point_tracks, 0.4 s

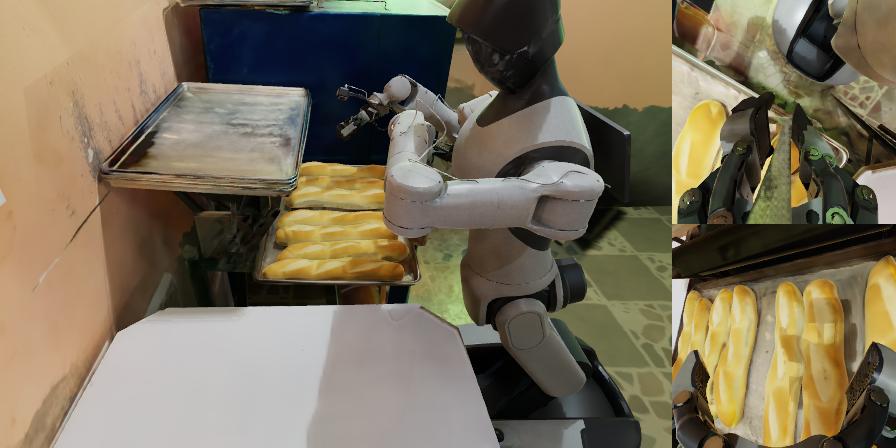R 10 -296 1413, -79 61 3, -9 -18 98, 121. L 265 -69 1203, 33 63 70, 56 47 -68, 14. Camera 786, 0 -82 -57
0: (367.3, 114.0, 1.409)
1: (341.2, 135.5, 1.344)
2: (336.9, 136.7, 1.482)
10: (420.7, 169.8, 1.118)
11: (432.9, 202.5, 1.191)
12: (424.6, 197.4, 1.214)

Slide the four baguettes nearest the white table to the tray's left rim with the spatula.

0: (367.3, 114.1, 1.409)
1: (341.2, 135.5, 1.344)
2: (336.9, 136.7, 1.482)
10: (419.8, 178.4, 1.088)
11: (430.9, 210.1, 1.166)
12: (425.8, 206.9, 1.179)
